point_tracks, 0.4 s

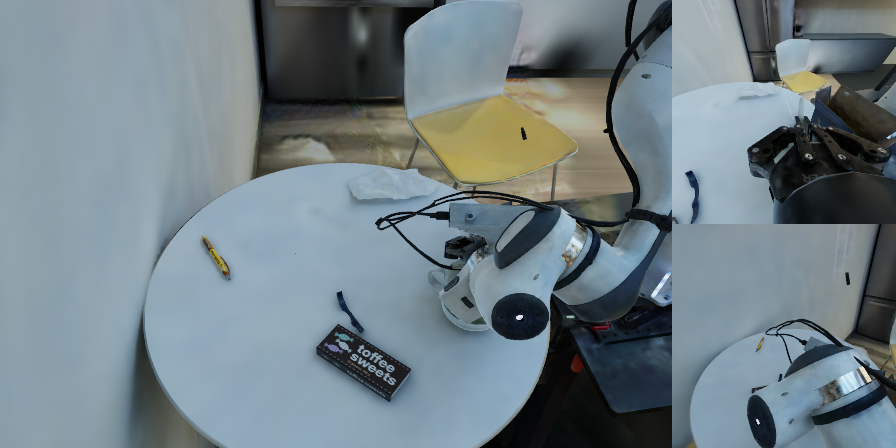R 249 26 1111, 5 -27 96, 100 6 -3, 11. Camera 922, 1 -72 -69
0: (488.7, 260.7, 0.996)
1: (467.4, 237.9, 1.112)
2: (484.9, 238.9, 1.111)

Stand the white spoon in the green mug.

0: (489.8, 269.6, 1.007)
1: (471.9, 248.6, 1.123)
2: (483.2, 249.3, 1.123)
